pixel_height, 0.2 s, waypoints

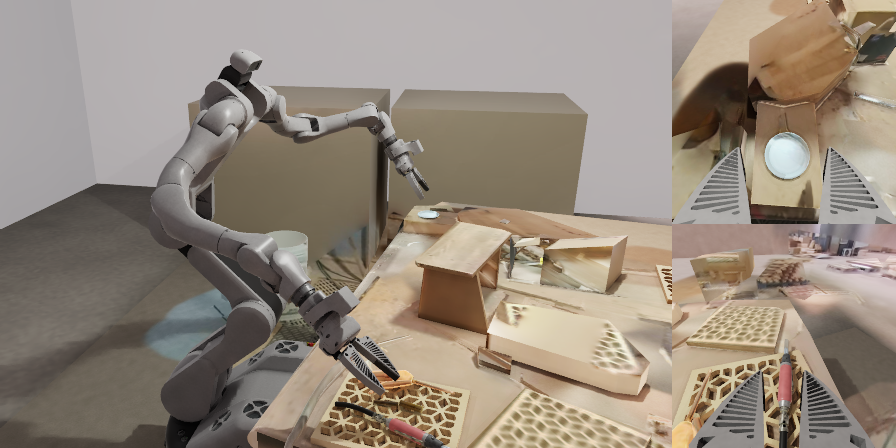R 105 738 1057, 69 54 -49, -58 0 -82, 51. L 358 707 2308, 55 82 -18, -31 1 -95, 108. Base. Camera 867, 0 34 94, 100 0 0

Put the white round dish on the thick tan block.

R386381129500500500501 L424193159500500500501 B500500500
